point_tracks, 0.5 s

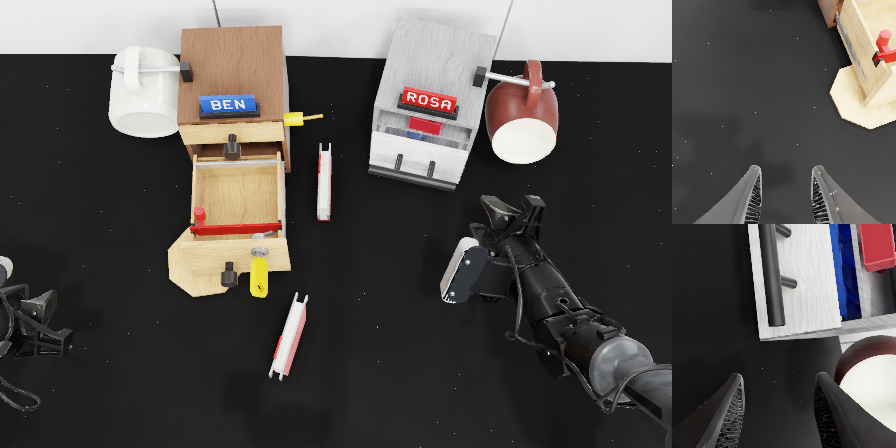R 185 -9 879, -25 -59 77, 25 -81 -54, 35. L -311 77 731, 12 -28 95, 98 20 -6, 26. Camera 884, 0 -40 -92
0: (529.5, 279.1, 0.787)
1: (477.5, 234.3, 0.894)
2: (493.6, 198.0, 0.864)
10: (-38.5, 350.6, 0.616)
11: (54.9, 302.9, 0.729)
12: (12.4, 293.9, 0.732)

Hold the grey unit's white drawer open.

0: (514.9, 273.4, 0.805)
1: (464.2, 226.3, 0.909)
2: (476.0, 191.9, 0.876)
10: (-37.6, 351.1, 0.617)
11: (56.7, 303.5, 0.729)
12: (14.0, 294.6, 0.733)
